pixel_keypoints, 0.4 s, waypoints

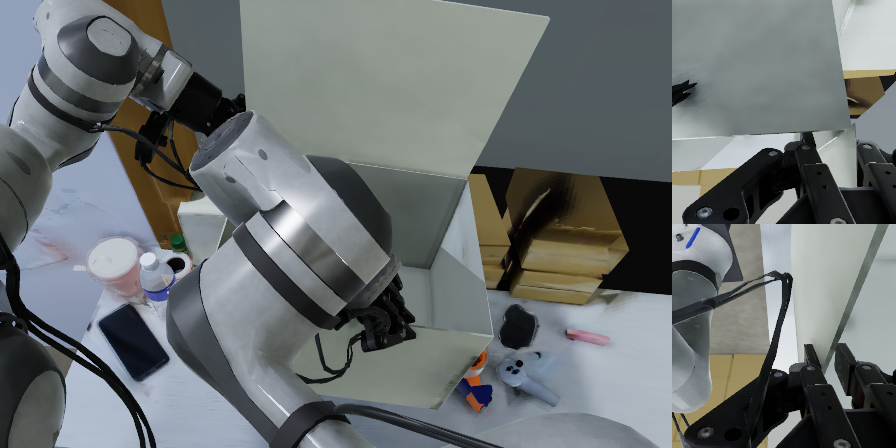R 86 127 593, 52 57 64, 8 -78 63, 18. L -103 -112 755, 74 47 49, 9 -78 62, 22. Camera 996, 4 -61 -79

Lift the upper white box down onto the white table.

R516673708556732694556713672 L388441658444483636443496656
